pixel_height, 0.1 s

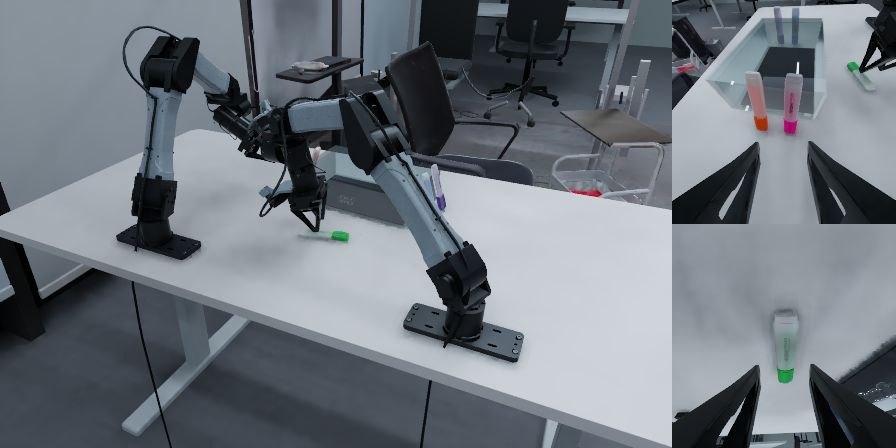R -47 570 1037, 23 97 -1, 20 -4 98, 51. L -164 518 1317, 80 55 -25, -33 4 -94, 51. Camera 616, 0 49 87, 100 1 0

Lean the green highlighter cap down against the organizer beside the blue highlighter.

R318230018495501496501 L277154098500500500501
